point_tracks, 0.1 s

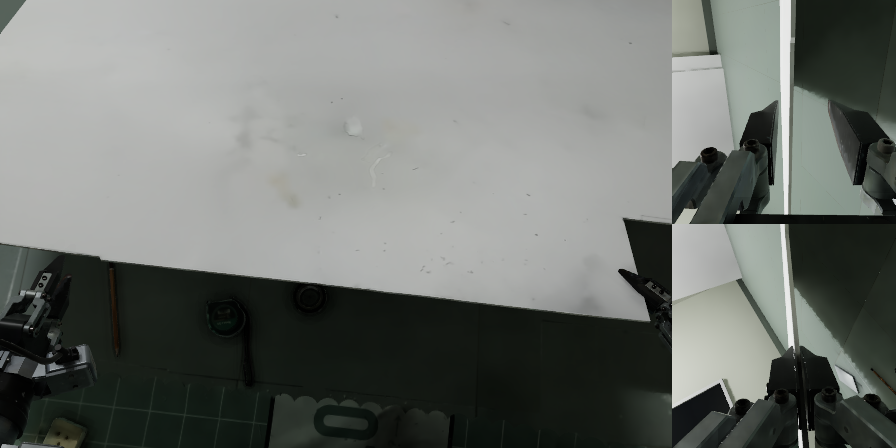R 346 63 819, -63 -60 50, -5 67 74, 4. L -313 56 785, 11 -72 69, -4 69 72, 32. Camera 1199, 0 -27 -96
0: (716.7, 345.5, 0.759)
1: (629.3, 270.3, 0.811)
2: (622.1, 282.7, 0.828)
10: (17.2, 362.7, 0.702)
11: (67.7, 287.0, 0.804)
12: (56.6, 258.1, 0.766)

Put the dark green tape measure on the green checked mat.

0: (716.7, 345.3, 0.759)
1: (628.7, 271.2, 0.812)
2: (622.7, 281.6, 0.827)
10: (17.4, 393.8, 0.711)
11: (72.5, 324.7, 0.821)
12: (57.5, 288.0, 0.779)
